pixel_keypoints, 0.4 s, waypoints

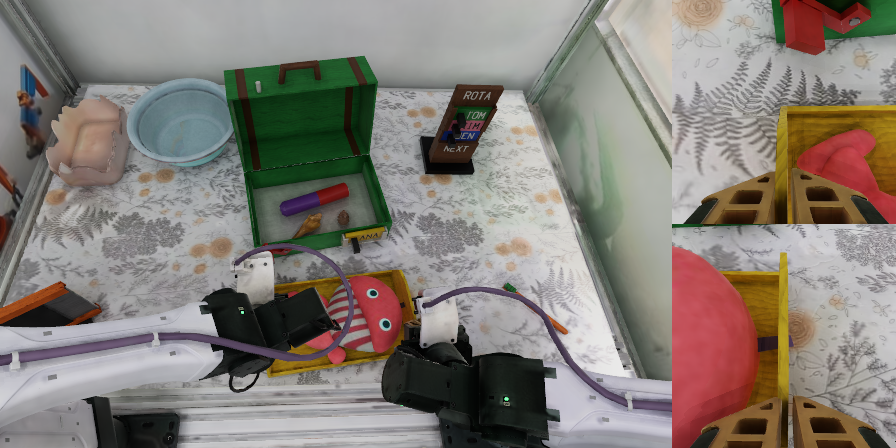R 132 168 631, -14 -25 96, 99 -11 11, 5. L -124 136 646, -14 -7 99, 99 -11 13, 5. Camera 702, 6 -48 -88

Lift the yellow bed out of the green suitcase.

R610722508574653505586651504 L421658503432617501420619502
